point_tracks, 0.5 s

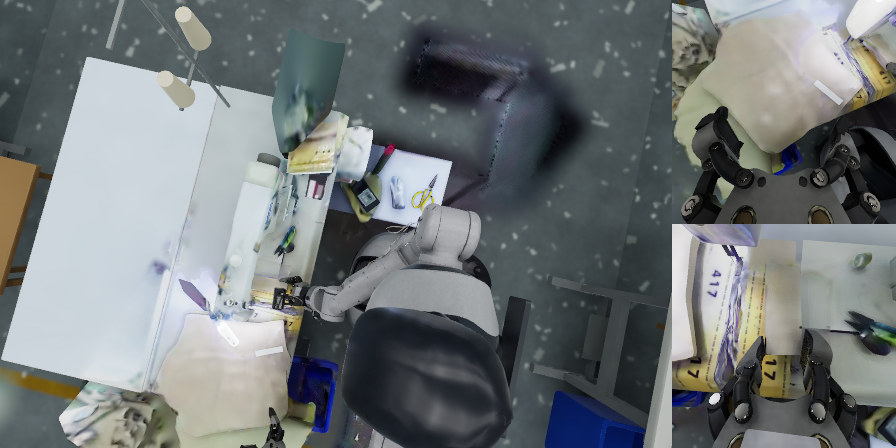R -195 232 1172, -78 -9 62, 14 -99 3, 48. L -246 627 991, -65 -43 63, 58 -82 4, 121. Camera 1221, 0 -6 -100
0: (306.8, 294.4, 1.098)
1: (281.8, 296.1, 1.171)
2: (284.5, 277.7, 1.172)
10: (277.6, 459.4, 0.915)
11: (270.2, 406.1, 0.993)
12: (243.8, 444.1, 0.988)

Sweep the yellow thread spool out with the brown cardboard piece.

0: (307.3, 293.5, 1.090)
1: (283.2, 288.2, 1.164)
2: (284.0, 281.9, 1.163)
